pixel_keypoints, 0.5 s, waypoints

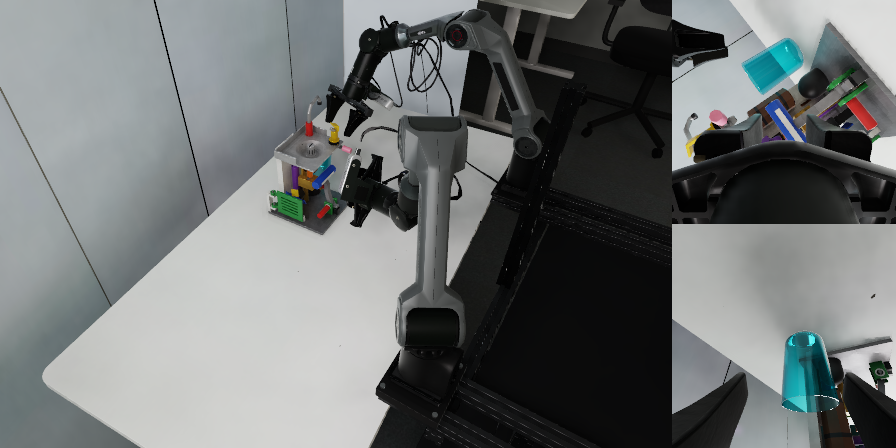R 10 -266 1351, -40 84 38, 60 55 -58, 76. L 31 -95 1168, -51 -32 80, -29 94 19, 39. Camera 851, 0 -73 -69

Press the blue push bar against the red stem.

R522289500494342498513363502 L549466501516467504525427504
